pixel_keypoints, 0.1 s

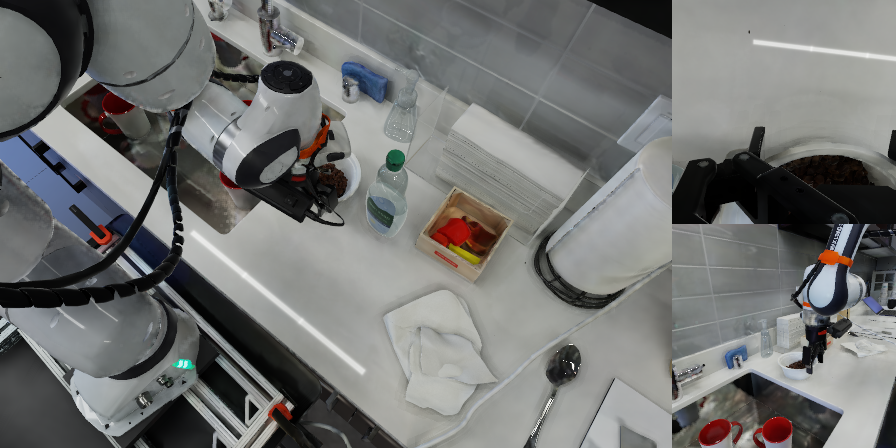R -66 -44 892, -1 44 90, -84 -49 23, 88. Camera 822, 1 -45 -90

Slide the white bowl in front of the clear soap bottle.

R467396526487471519454424525
